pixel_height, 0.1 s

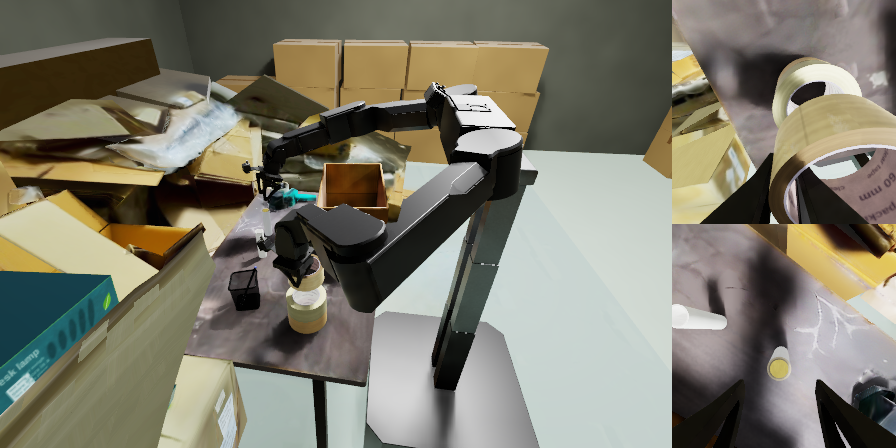R -266 616 1094, -35 92 -19, -47 1 88, 56. L -97 605 628, 1 100 0, 45 0 89, 16. Camera 793, 0 56 83, 100 0 0

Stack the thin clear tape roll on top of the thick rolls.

R263196172500500500499 L296282183500501501484
